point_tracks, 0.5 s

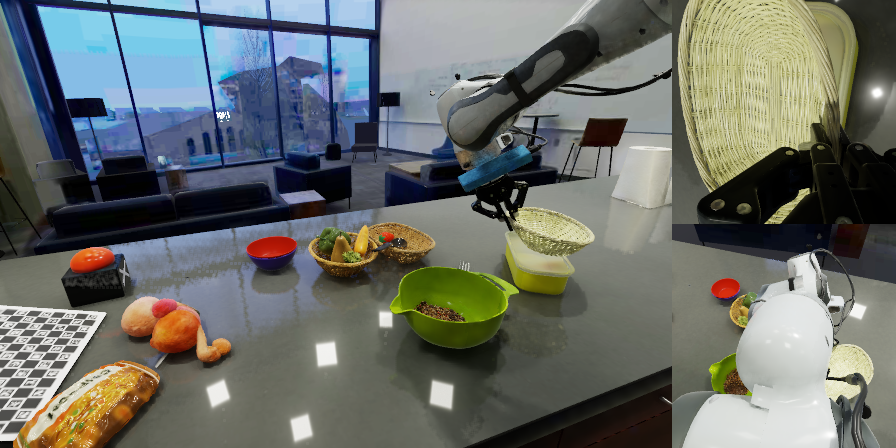R 418 -1 769, 51 84 16, -81 42 41, 8. Camera 416, -4 -94 -35
0: (490.2, 179.6, 0.750)
1: (518.4, 220.9, 0.763)
2: (506.0, 225.8, 0.775)

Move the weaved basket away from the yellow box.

0: (514.6, 176.2, 0.773)
1: (539.7, 217.1, 0.789)
2: (530.9, 220.5, 0.797)
